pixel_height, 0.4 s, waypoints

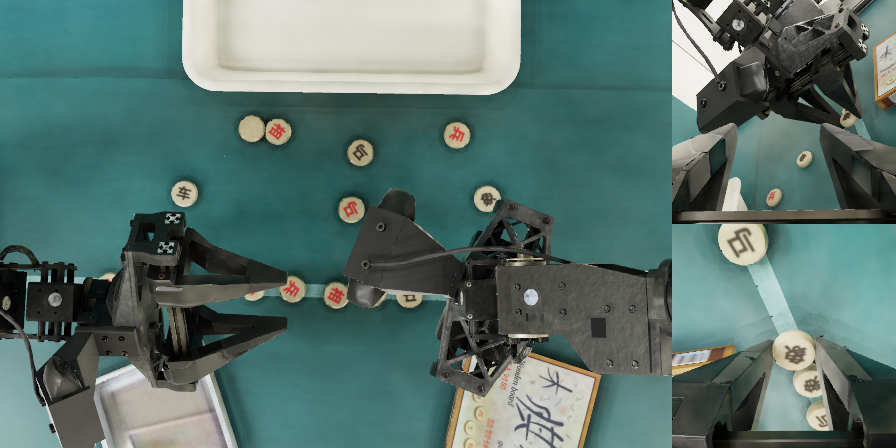R 119 837 -14, -1 100 0, 37 0 93, 21. L -55 720 -22, 100 -1 -2, -1 71 -70, 45. Camera 863, -1 100 5, 100 1 0

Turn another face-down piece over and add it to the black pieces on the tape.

R478295016500500498513 L271305143500500500500
